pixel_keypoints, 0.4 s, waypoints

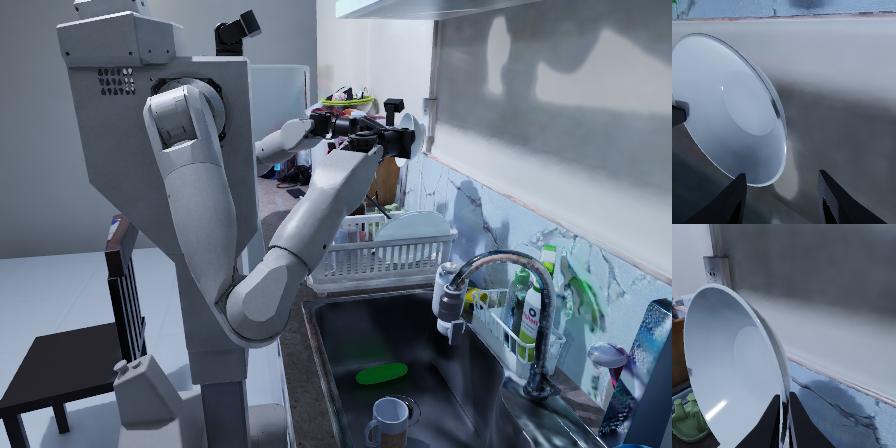R 193 -218 1157, 64 -26 72, 77 22 -60, 6. L 139 -267 1313, 90 20 -38, 42 -27 86, 44. Camera 826, 0 -94 -34

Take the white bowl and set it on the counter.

R549383500571373498578374502 L522358496563367497555370492
